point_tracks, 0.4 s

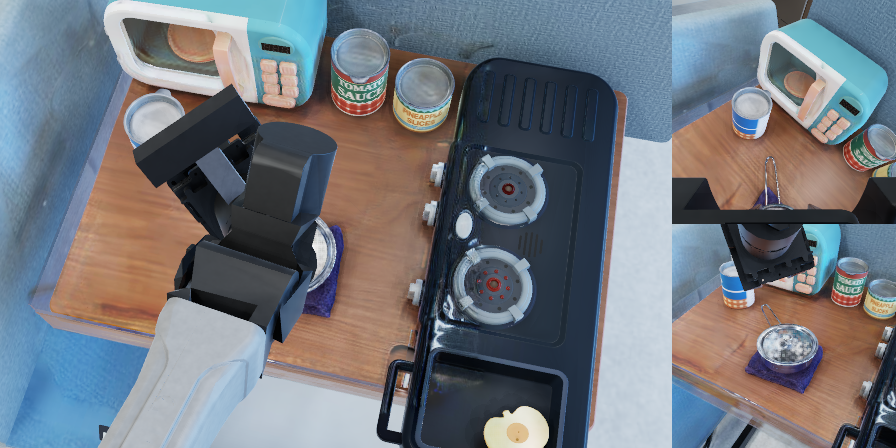R -78 -29 785, -30 -47 83, 83 -56 -1, 39. Camera 859, 0 -39 -92
0: (284.9, 258.0, 0.685)
1: (226.7, 211.0, 0.785)
2: (278.9, 176.0, 0.784)

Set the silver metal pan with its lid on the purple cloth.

0: (284.3, 257.1, 0.685)
1: (227.3, 208.0, 0.785)
2: (278.9, 173.2, 0.783)
